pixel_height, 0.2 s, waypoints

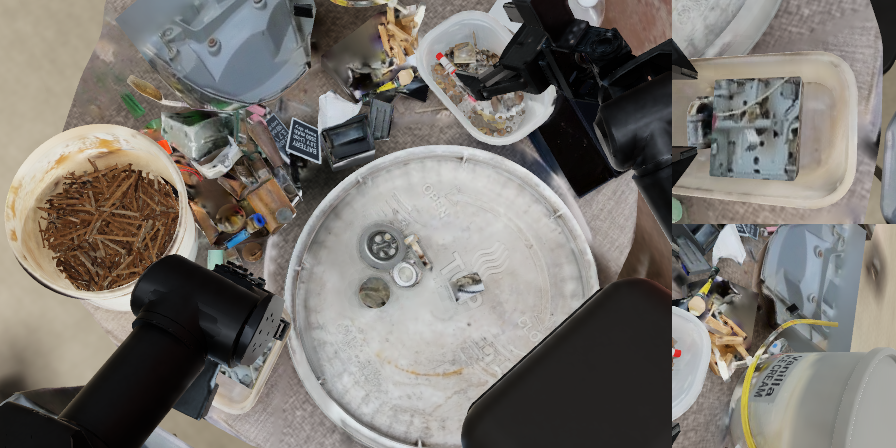R 182 1035 491, -64 62 45, 58 1 81, 107. L -103 1143 148, 12 99 9, -90 7 44, 51. Camera 1202, 0 97 23, 100 0 0

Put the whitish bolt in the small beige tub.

L279309086503490503499
